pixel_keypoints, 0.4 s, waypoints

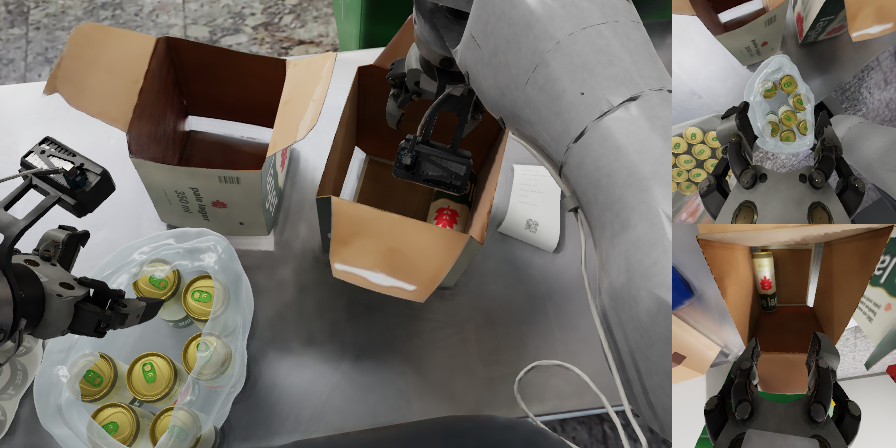R 105 -115 730, 0 35 94, -95 -28 10, 66. L -205 54 618, 34 -4 94, 85 44 -29, 85. Camera 912, 0 -35 -94

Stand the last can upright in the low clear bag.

R613248500631359500559330499 L180639460344645442255592473
